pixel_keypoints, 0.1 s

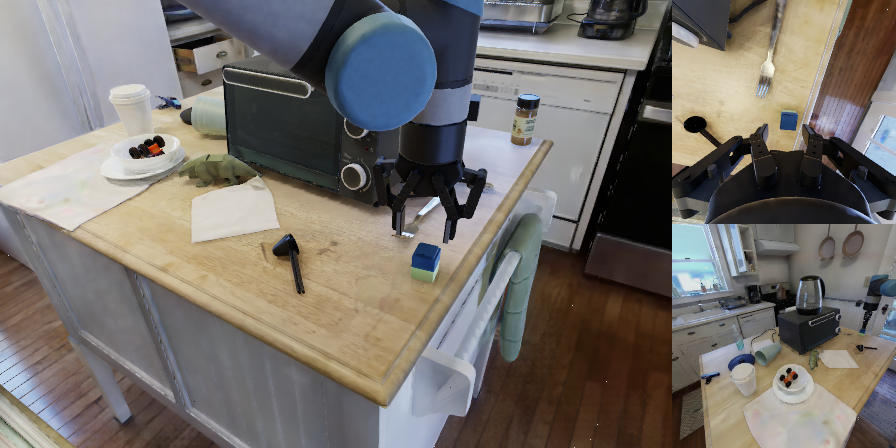R 116 4 589, 3 83 55, 94 16 -31, 53. Camera 411, -4 -83 -55

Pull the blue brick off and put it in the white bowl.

R597380503561498503616513502
